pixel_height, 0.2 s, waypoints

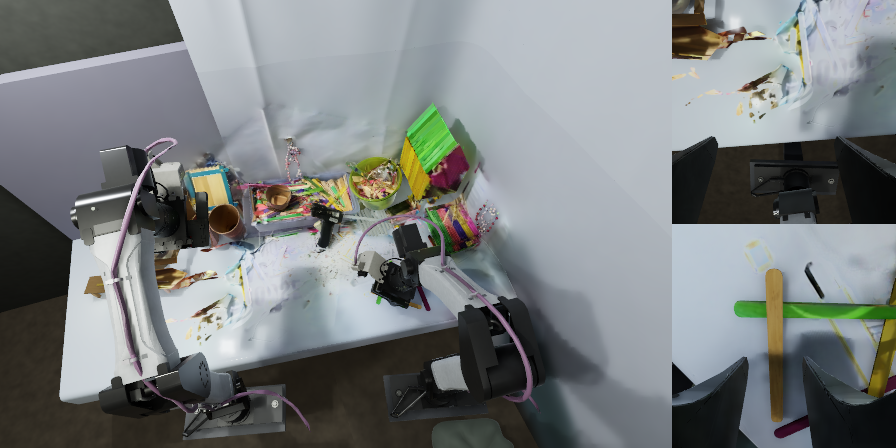R 141 896 338, -35 93 11, 33 1 94, 40. L -306 618 343, -4 89 46, 99 -1 11, 87. Camera 920, -1 85 53, 100 1 0

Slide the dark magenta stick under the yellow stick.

R395293044499500500499 L185243302
